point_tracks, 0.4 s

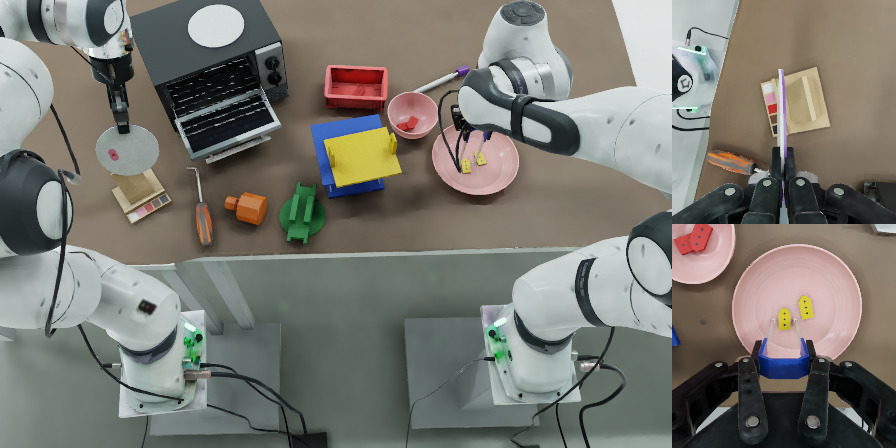R 299 -190 1225, 1 42 91, 100 -4 1, 44. L -428 -196 1164, -9 73 68, -33 -67 67, 5. Camera 1165, -1 -42 -91
0: (490.2, 99.5, 1.117)
1: (462.0, 134.9, 1.225)
2: (491.9, 133.8, 1.226)
10: (113.7, 73.3, 1.083)
11: (123.2, 123.6, 1.173)
12: (124.3, 130.4, 1.156)

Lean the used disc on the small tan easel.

0: (490.2, 99.6, 1.117)
1: (461.9, 134.9, 1.225)
2: (491.8, 133.8, 1.226)
10: (107.2, 89.3, 1.114)
11: (116.6, 142.3, 1.192)
12: (119.1, 146.6, 1.178)
